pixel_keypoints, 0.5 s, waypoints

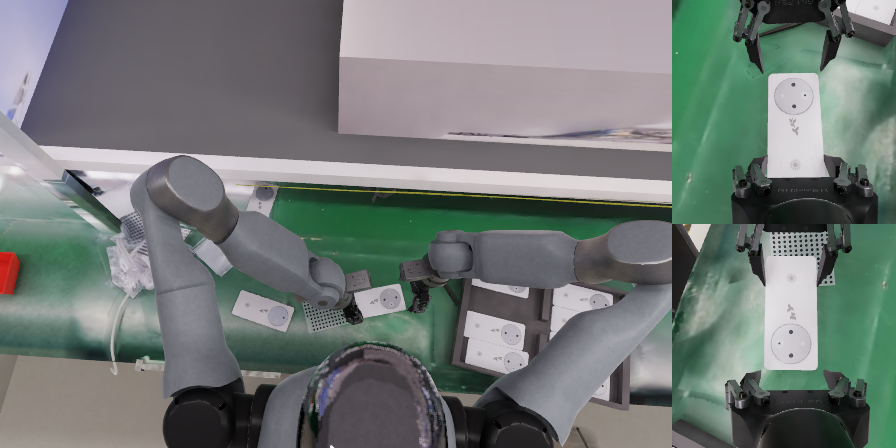R 179 186 1219, -21 41 89, -20 -91 37, 81. L 60 209 1212, 31 30 90, 18 91 -37, 71. Camera 1279, 1 -38 -92

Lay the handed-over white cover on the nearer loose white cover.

R666604502642648505640587505 L434625510452663508456619504
